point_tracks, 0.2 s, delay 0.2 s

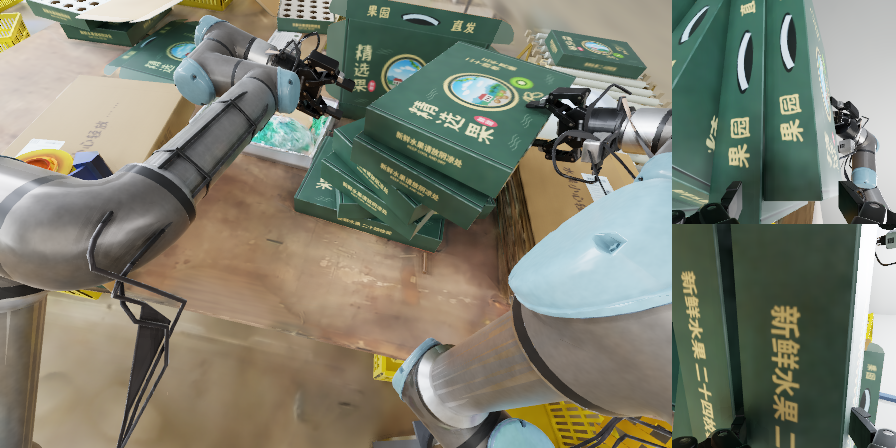R 419 -218 674, -54 -33 78, -31 -78 -54, 80. L 23 -264 673, 91 39 12, 29 -39 -88, 79. Camera 767, 8 -58 -81
0: (594.1, 128.4, 0.580)
1: (528.2, 144.8, 0.701)
2: (529.3, 100.7, 0.647)
10: (295.4, 77.6, 0.658)
11: (354.3, 84.7, 0.630)
12: (339.8, 118.2, 0.716)

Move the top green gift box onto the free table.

0: (585.8, 123.6, 0.578)
1: (521.4, 132.5, 0.688)
2: (521.5, 105.9, 0.655)
10: (295.4, 77.6, 0.658)
11: (355.0, 83.1, 0.626)
12: (339.3, 119.5, 0.720)
